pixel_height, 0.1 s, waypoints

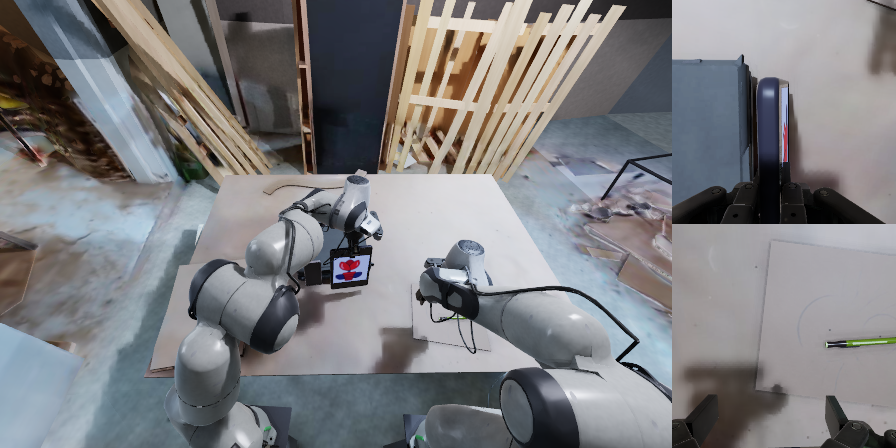R 379 928 443, 0 100 0, 100 0 -3, 88. L 76 848 611, 1 100 -8, 13 -8 -99, 14. Camera 1109, 1 74 67, 100 -2 0

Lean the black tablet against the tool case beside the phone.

R433304180500499500500 L350252251500500499486
